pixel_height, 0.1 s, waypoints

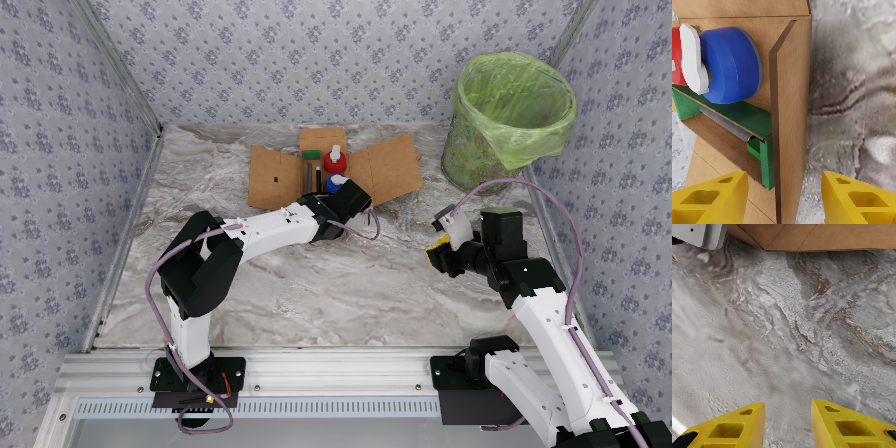R 217 704 350, -40 72 57, 82 1 57, 23. L -27 777 484, -6 76 65, 5 65 -76, 37. Camera 853, -1 87 50, 100 1 0

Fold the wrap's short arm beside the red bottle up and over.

R438247149500500500501 L329216046497500501499
